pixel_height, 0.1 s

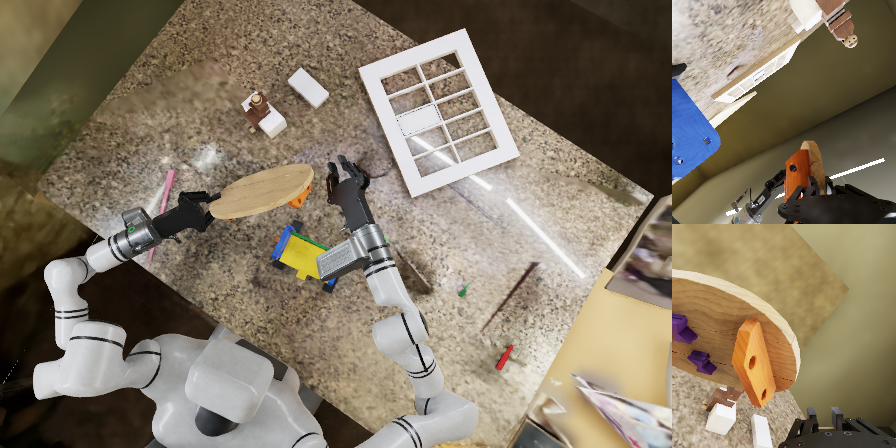R 9 862 210, -34 19 92, 71 -58 39, 21. L -231 923 152, 90 -7 43, -39 -57 72, 11. Camera 1163, 1 99 11, 100 -1 0

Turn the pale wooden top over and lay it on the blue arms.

R338165301500500500501 L213211249515498509489
